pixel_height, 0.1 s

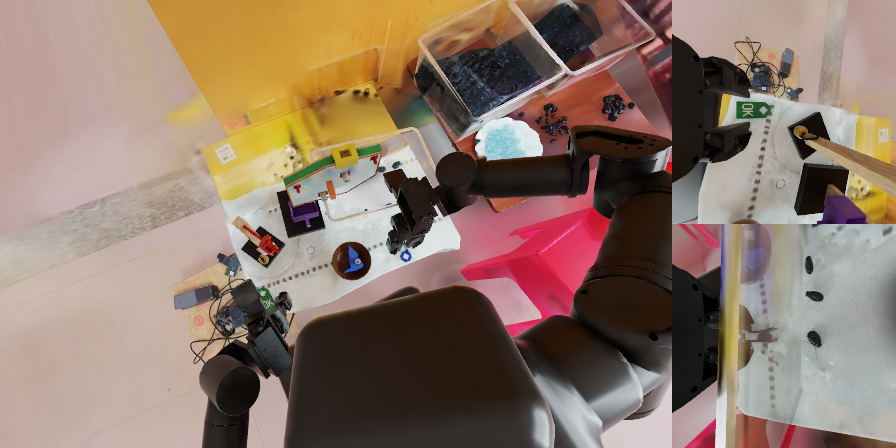R 191 878 179, 6 98 -20, 95 0 30, 21. L -177 887 24, -22 91 36, 86 1 51, 47. Camera 900, 1 96 27, 100 -1 0

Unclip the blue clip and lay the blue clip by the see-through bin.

R403247022500500499526 L268304012500500499458
